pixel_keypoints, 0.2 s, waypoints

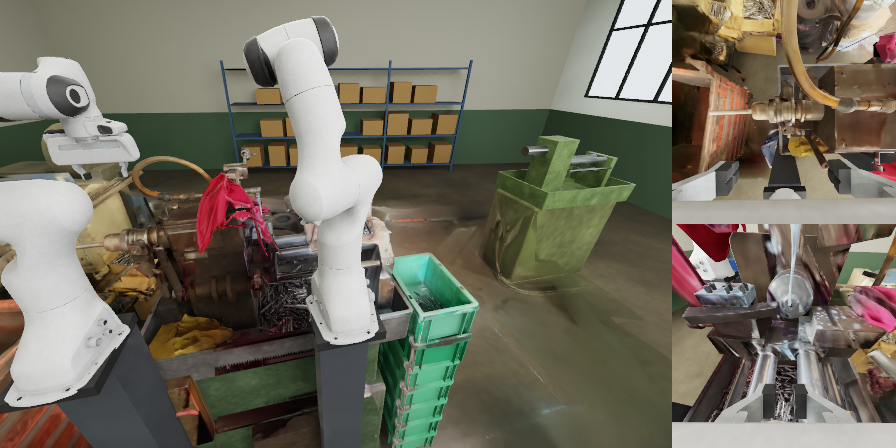R -130 -16 1074, -67 72 17, -28 -47 84, 15. L -666 -143 798, 0 88 47, 98 -11 19, 78. Camera 570, 0 -88 -47

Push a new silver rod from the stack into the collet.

R496448530480488513475481518
